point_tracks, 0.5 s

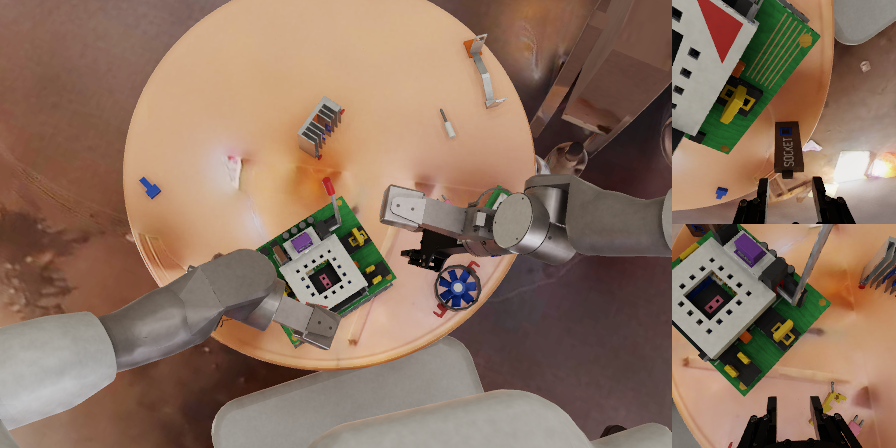R 109 24 1236, -49 8 87, 23 -95 22, 31. L -166 99 1204, -25 13 96, -35 91 -22, 41. Camera 1304, 0 -23 -97
0: (464.9, 234.8, 1.131)
1: (408.9, 258.3, 1.230)
2: (416.7, 224.0, 1.241)
10: (226.8, 290.2, 1.089)
11: (207.4, 316.1, 1.198)
12: (224.2, 275.2, 1.211)

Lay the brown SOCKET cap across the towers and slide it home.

0: (465.0, 234.8, 1.131)
1: (409.1, 258.4, 1.230)
2: (416.8, 224.2, 1.241)
10: (225.9, 291.8, 1.100)
11: (207.1, 317.2, 1.209)
12: (224.1, 276.2, 1.222)
